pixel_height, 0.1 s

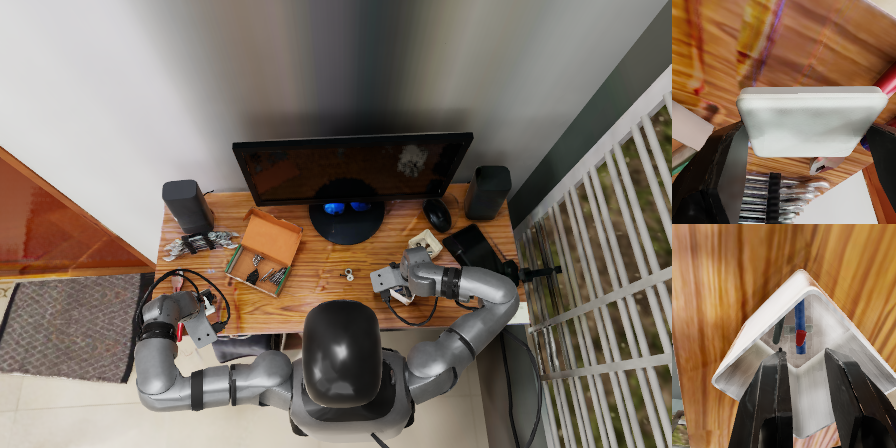R 150 1048 276, 1 100 -1, -20 1 98, 20. L -343 1031 222, -10 97 21, -89 1 -46, 64. Camera 1092, -2 92 39, 100 2 0

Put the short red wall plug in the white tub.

R405280087500479500501 L199306061500500500460
